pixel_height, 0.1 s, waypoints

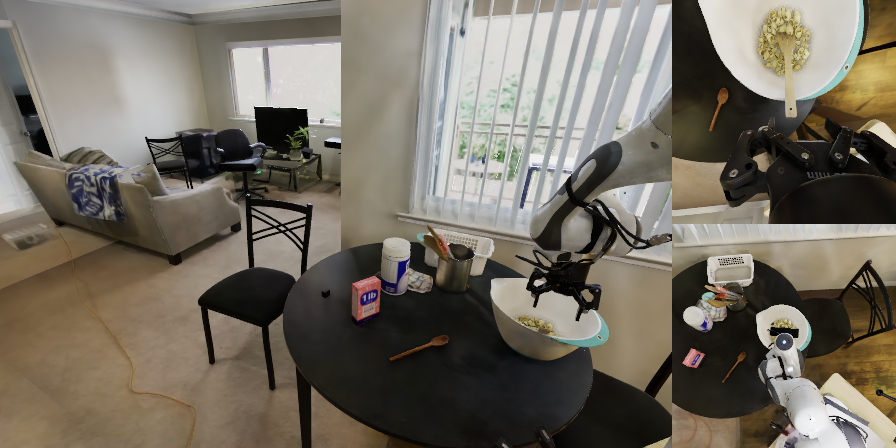R 561 561 677, 0 100 -1, 81 -1 -58, 88. Camera 810, 0 42 91, 100 0 0

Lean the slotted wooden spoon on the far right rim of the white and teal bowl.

R553311250501499501500
